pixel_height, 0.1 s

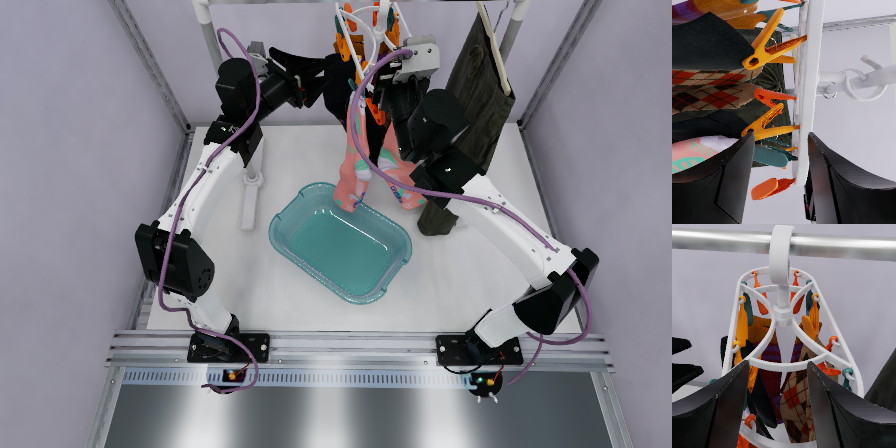R 85 451 587, -16 -26 95, 99 -2 16, 43. L -37 503 642, 70 -6 71, 2 -99 -11, 42. Camera 962, -3 87 49, 100 3 0

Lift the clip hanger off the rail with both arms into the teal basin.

R393056531505499502499 L326060486509503495499
